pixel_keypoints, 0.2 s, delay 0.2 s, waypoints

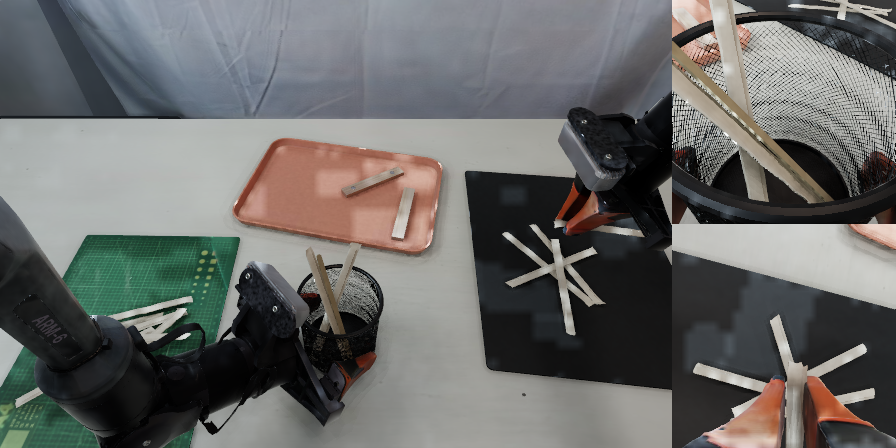R 268 -5 515, -31 61 73, -9 -78 61, 6. L 0 120 508, 72 -11 68, 61 57 -56, 86. Camera 483, -1 -70 -72

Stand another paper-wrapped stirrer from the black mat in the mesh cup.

R824373497738501499731481493 L408711500528708504475616496
